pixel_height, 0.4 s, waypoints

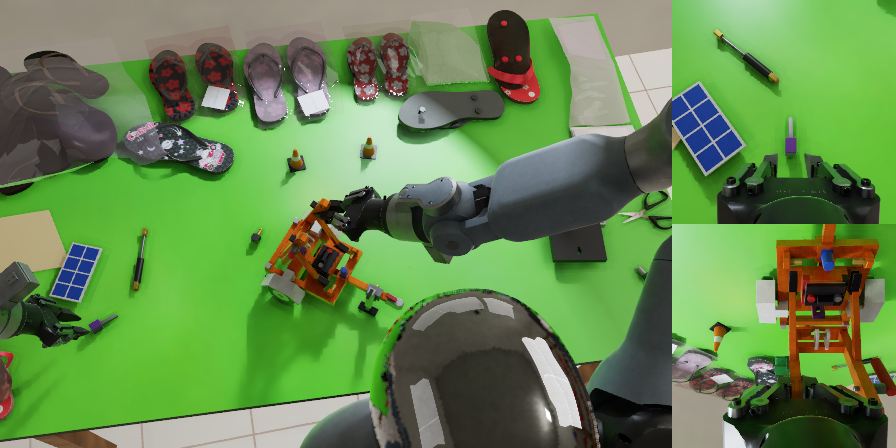R -28 1028 530, -68 64 37, -48 0 -88, 12. L -451 1155 368, 27 94 22, 63 0 -78, 30. Camera 1206, 0 90 44, 100 0 0

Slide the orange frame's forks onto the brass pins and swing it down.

R325216174500500500488 L081325051500500500499
